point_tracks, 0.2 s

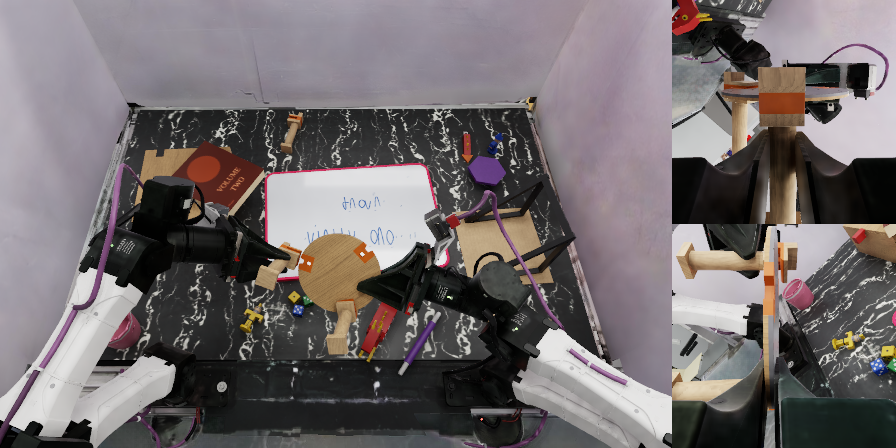R 48 95 723, -94 -32 9, 18 -26 95, 5. L -90 58 711, 84 10 54, 30 -91 -30, 19. Camera 930, 1 -51 -86
0: (437.6, 307.8, 0.712)
1: (365.1, 285.7, 0.711)
2: (366.9, 279.8, 0.735)
10: (204.1, 256.2, 0.646)
11: (282.5, 249.7, 0.705)
12: (276.1, 271.3, 0.717)

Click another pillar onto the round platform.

0: (437.6, 307.8, 0.712)
1: (365.3, 285.0, 0.713)
2: (366.7, 280.3, 0.732)
10: (203.9, 256.4, 0.646)
11: (280.8, 255.0, 0.708)
12: (277.5, 266.1, 0.714)
